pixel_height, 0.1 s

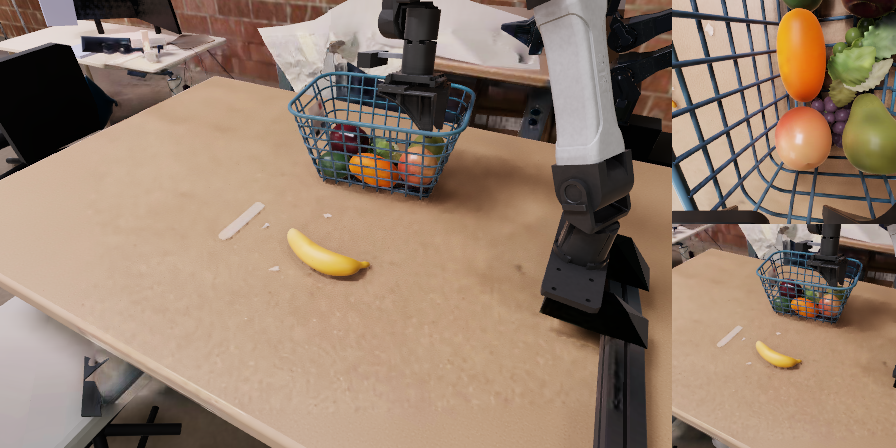R 174 357 718, -5 97 -22, 44 22 87, 74. Camera 515, -1 63 78, 100 2 0

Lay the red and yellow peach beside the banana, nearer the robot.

R425117169514496511499
